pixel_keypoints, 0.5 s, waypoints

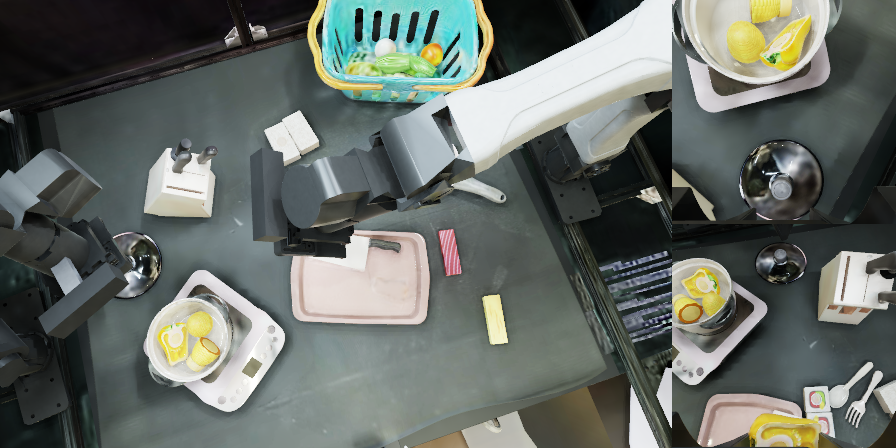R -37 7 598, -63 23 74, -8 -97 23, 52. L -345 53 634, 19 43 88, -73 66 -17, 46. Camera 723, 0 -22 -97

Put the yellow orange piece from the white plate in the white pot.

R479549495415608469413540466 L199490526244564524281520522
